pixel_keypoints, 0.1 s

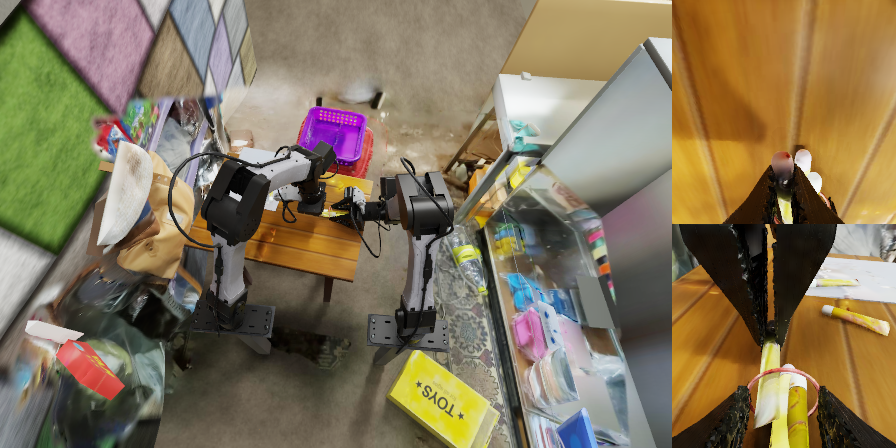R -6 -33 1070, -97 3 24, 8 -88 47, 41. L -59 -35 1056, 9 48 87, 16 -87 46, 11. Camera 949, 2 -46 -89

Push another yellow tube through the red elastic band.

R537481500497495502499473498 L478449507484479504484487508
